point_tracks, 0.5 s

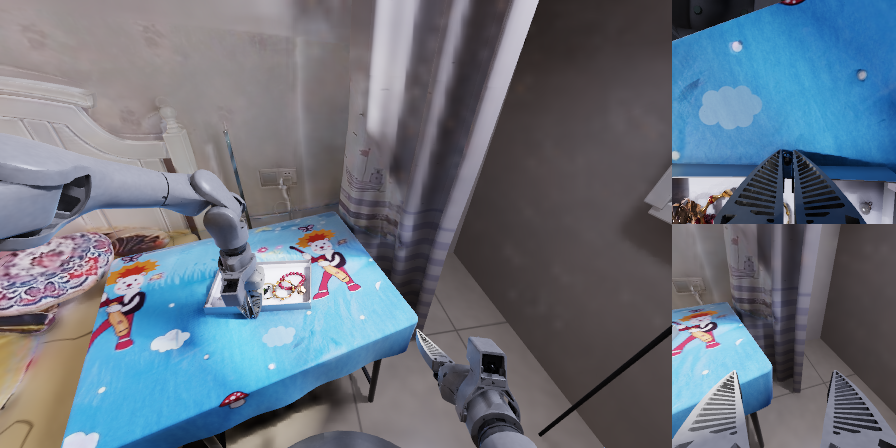R 251 258 609, 12 -14 98, 99 8 -11, 119. L -236 252 767, -1 81 59, -100 3 -6, 11. Base. Camera 670, 0 -81 -59
0: (467.1, 375.7, 0.491)
1: (416.2, 335.2, 0.616)
2: (480.5, 342.9, 0.601)
10: (244.5, 284.1, 0.697)
11: (247.1, 313.3, 0.766)
12: (258.3, 312.7, 0.768)
base: (0.000, 0.000, 0.000)

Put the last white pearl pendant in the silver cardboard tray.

0: (467.1, 375.6, 0.491)
1: (416.3, 335.2, 0.616)
2: (480.5, 342.8, 0.601)
10: (240.4, 273.2, 0.664)
11: (245.7, 304.6, 0.734)
12: (253.2, 304.2, 0.735)
